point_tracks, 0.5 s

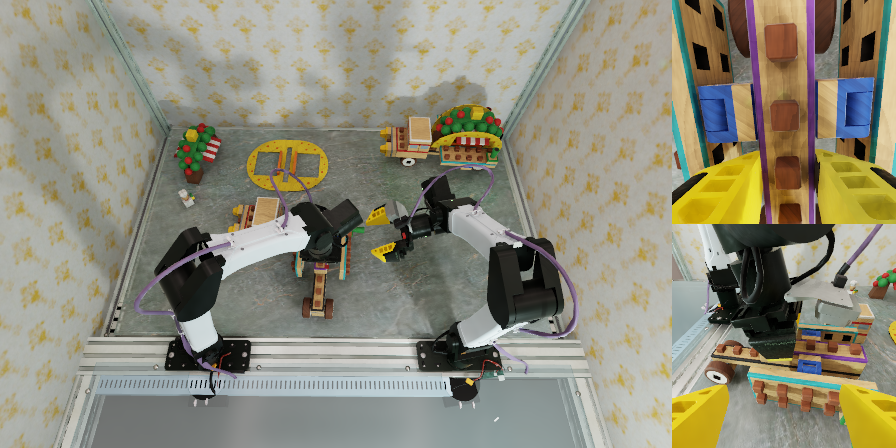R 90 30 886, -96 22 16, -12 -86 50, 74. L -37 76 943, 0 26 96, 100 6 -2, 31. Camera 954, 1 -49 -87
0: (423.4, 225.4, 0.868)
1: (376.9, 254.2, 0.863)
2: (370.2, 219.9, 0.910)
10: (319.3, 243.7, 0.827)
11: (331.5, 254.2, 0.943)
12: (311.5, 253.1, 0.944)

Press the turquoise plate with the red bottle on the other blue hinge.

0: (423.4, 225.4, 0.868)
1: (376.8, 254.0, 0.863)
2: (370.2, 220.1, 0.910)
10: (319.2, 246.2, 0.837)
11: (324.5, 256.3, 0.953)
12: (316.7, 255.8, 0.953)
